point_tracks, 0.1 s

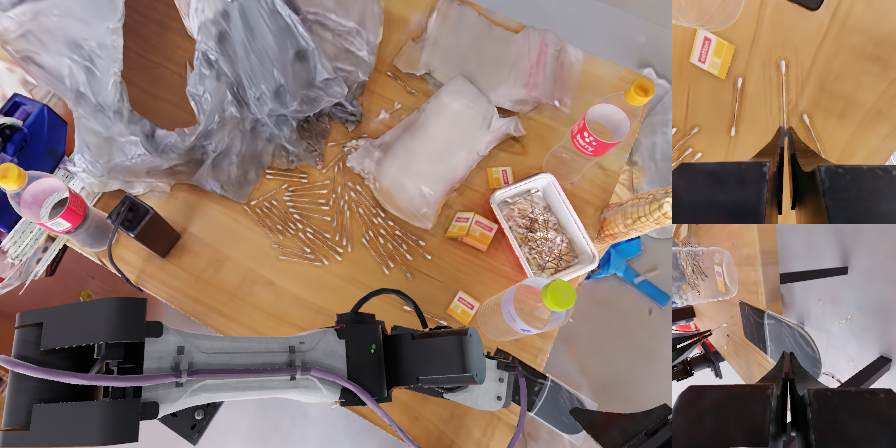R 352 272 687, -39 -52 76, 50 58 64, 0. L 121 186 688, 54 21 81, -16 98 -14, 3. Camera 758, 0 -31 -95
0: (658.8, 493.8, 0.595)
1: (581.9, 412.1, 0.680)
2: (584.3, 416.6, 0.693)
10: (381.7, 354.9, 0.590)
11: (419.6, 362.1, 0.686)
12: (421.9, 345.9, 0.690)

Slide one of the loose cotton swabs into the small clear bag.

0: (660.3, 493.1, 0.596)
1: (583.4, 412.5, 0.684)
2: (586.3, 417.1, 0.696)
10: (402.6, 354.7, 0.573)
11: (446.8, 365.6, 0.661)
12: (450.4, 351.3, 0.663)
